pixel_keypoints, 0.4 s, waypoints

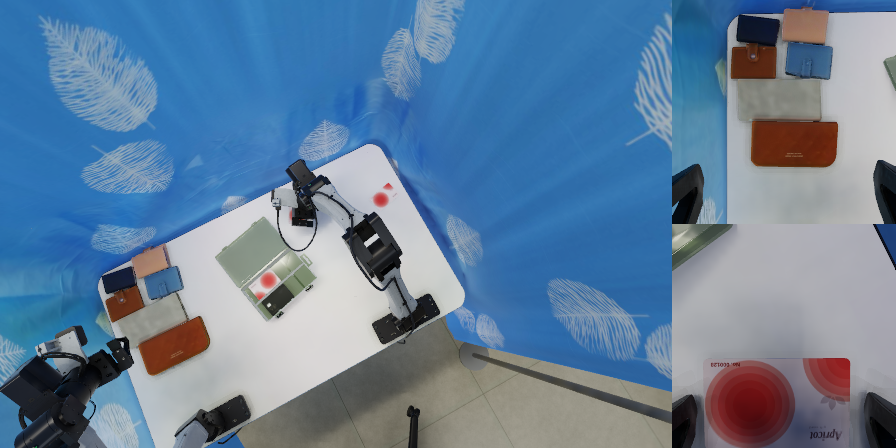R -123 -49 1217, -38 21 90, 0 -97 23, 96. L -509 282 834, -21 -21 95, 88 -46 9, 98. Camera 1192, -1 -23 -97

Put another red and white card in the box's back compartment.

R474464510462508509463451510 L245743500293673500243712500
